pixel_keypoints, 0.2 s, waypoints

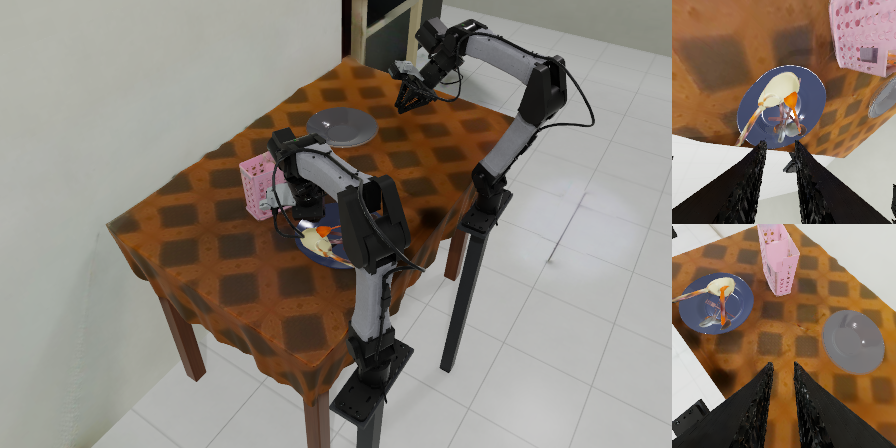R 171 -310 1399, -64 62 45, -24 -72 65, 24. L -49 -25 1212, 13 41 90, -3 -91 42, 31. Camera 983, 0 -73 -68

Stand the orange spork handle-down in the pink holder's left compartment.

R596281498564337492558324485 L474440533488463528490487530
